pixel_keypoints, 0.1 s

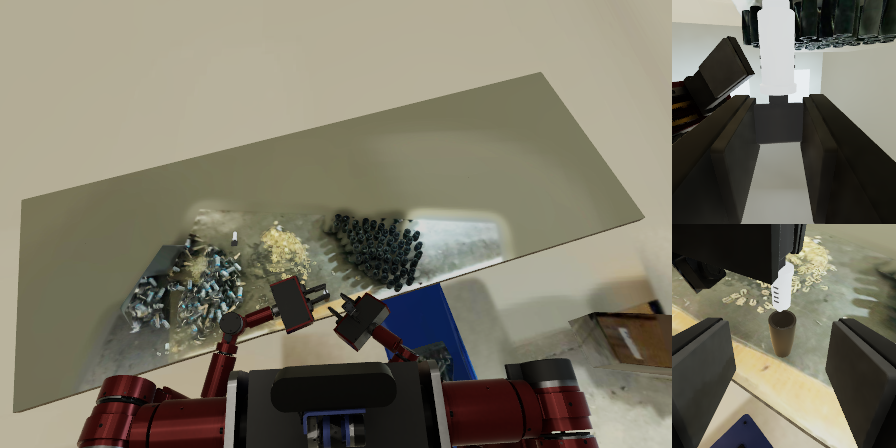R 9 248 1187, -64 -31 70, 67 -68 31, 46. L -38 207 1177, 92 -32 23, -39 -84 38, 21. Camera 1269, 0 -42 -91

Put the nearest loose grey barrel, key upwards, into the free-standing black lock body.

R530648500495634499511606501 L451623503485594501489608504
